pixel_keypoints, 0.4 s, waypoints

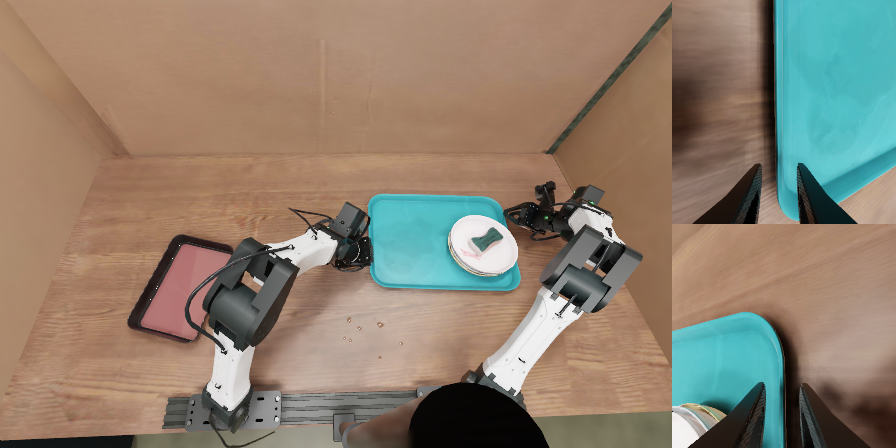R 517 -29 958, -42 -16 89, 84 30 45, 23. L 85 98 879, 51 29 81, 86 -24 -45, 24. Camera 847, 1 -50 -87

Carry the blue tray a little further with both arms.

R704492519659480514670488519 L514537514540550515528553510
